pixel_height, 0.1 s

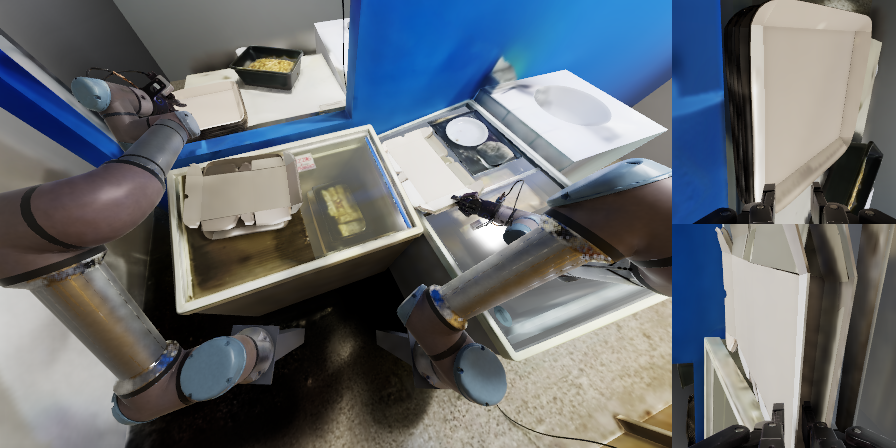R 543 734 506, -63 38 67, 24 92 -30, 16. L -625 463 770, 8 61 78, -26 -75 61, 30. Camera 749, -1 89 46, 100 1 0

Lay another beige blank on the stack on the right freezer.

R457200019500500500500 L185110286500500500501
